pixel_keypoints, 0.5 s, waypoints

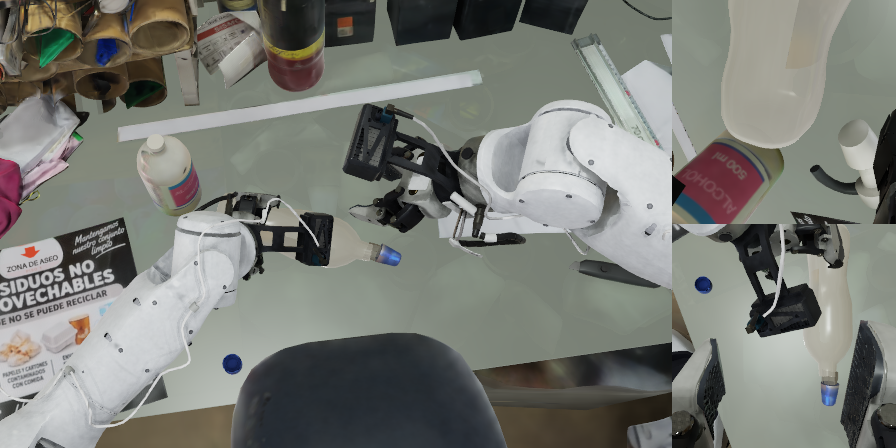R 31 -39 930, -74 6 67, 26 -89 37, 55. L -111 11 1205, 17 -12 98, -9 99 14, 91. Camera 1230, 0 -39 -92

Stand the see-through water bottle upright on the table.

R617431501518495500536401502 L417519506420578505440443510
